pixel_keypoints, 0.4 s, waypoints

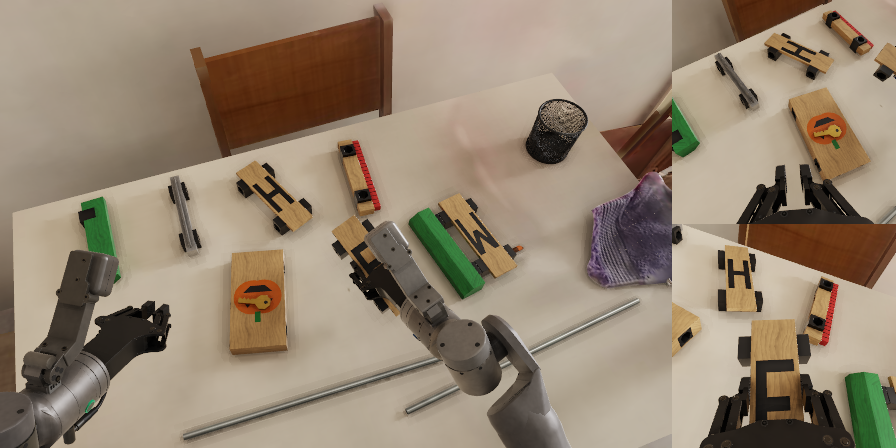R 54 53 818, -40 -41 82, 81 -58 11, 46. L -234 113 678, 22 -32 92, 97 16 -17, 14. Camera 811, 0 -53 -85

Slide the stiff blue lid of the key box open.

R571623492527560491536547482 L267692480344627480324617482
